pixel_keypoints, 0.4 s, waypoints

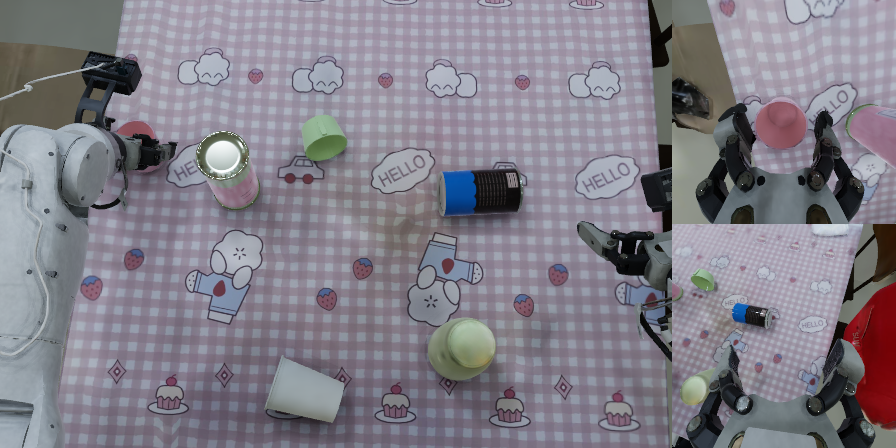R 340 -16 754, -22 -58 79, 96 -26 8, 120. L -287 -119 952, 10 -23 97, 98 21 -6, 85. Camera 924, 0 -28 -96

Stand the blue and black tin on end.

R830506526706512534795422547 L252391441330387448255365448
